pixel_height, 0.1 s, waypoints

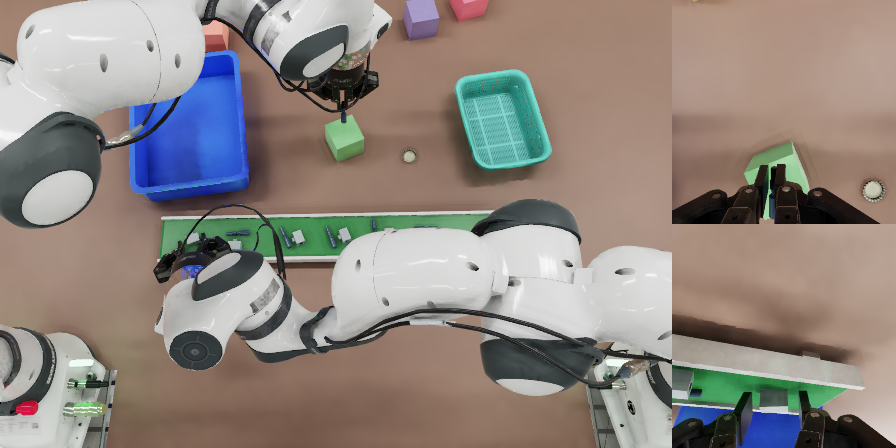R -290 992 320, -25 71 66, -94 -1 -35, 40. L -3 922 581, -1 100 5, 100 1 3, 8. Camera 1038, -2 94 34, 100 2 0

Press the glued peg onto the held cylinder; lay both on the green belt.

R208231079491511505499 L336107116500499500492
